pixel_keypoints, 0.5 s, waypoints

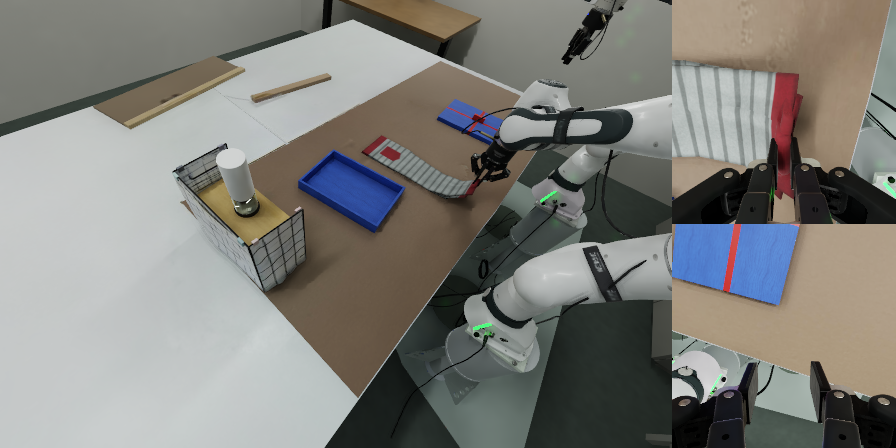R 948 -677 1097, -11 58 81, 37 -73 57, 40. L 499 -149 940, -12 58 81, 77 56 -29, 12. Camera 717, 11 -58 -81

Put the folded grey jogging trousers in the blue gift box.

R755204500 L662397497644438500639434496
